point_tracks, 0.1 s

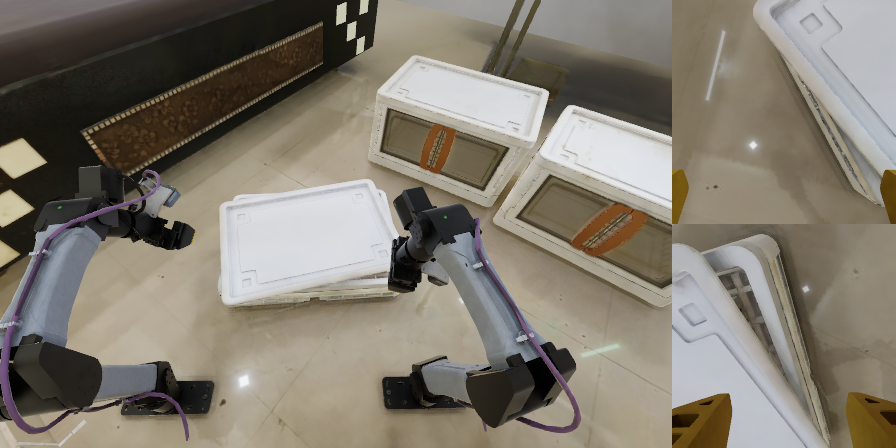R 141 112 689, -16 47 87, -19 85 -49, 54. L -398 9 718, 21 7 97, 93 30 -22, 93. Camera 831, 3 -62 -79
0: (416.5, 251.7, 0.585)
1: (397.3, 257.2, 0.707)
2: (394.6, 286.7, 0.671)
10: (129.1, 224.4, 0.601)
11: (192.0, 235.1, 0.706)
12: (155.1, 220.9, 0.731)

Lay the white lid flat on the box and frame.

0: (416.6, 252.6, 0.582)
1: (396.4, 258.3, 0.705)
2: (393.9, 288.1, 0.667)
10: (129.2, 224.3, 0.601)
11: (192.1, 235.1, 0.706)
12: (155.0, 220.9, 0.731)
